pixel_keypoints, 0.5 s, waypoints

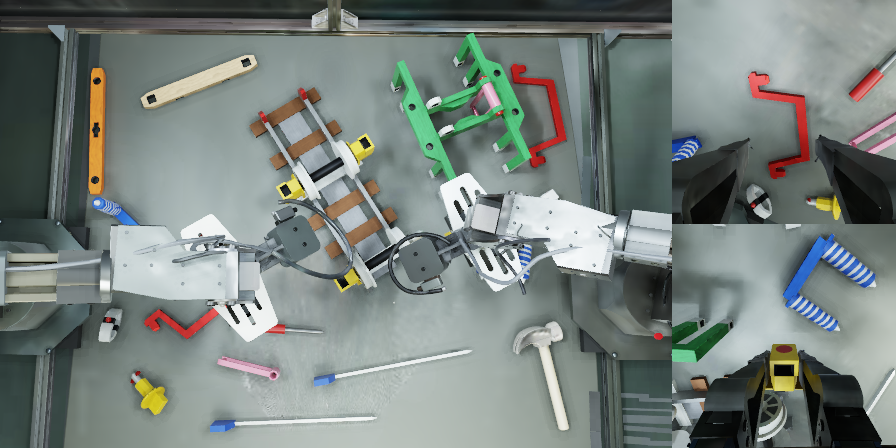R 189 18 777, -2 11 99, 43 90 -9, 24. L -148 79 717, -16 13 98, 53 85 -2, 43. Camera 845, 1 -13 -99

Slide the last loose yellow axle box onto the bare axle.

R638472509611482506619500509 L386585500404620500378556500
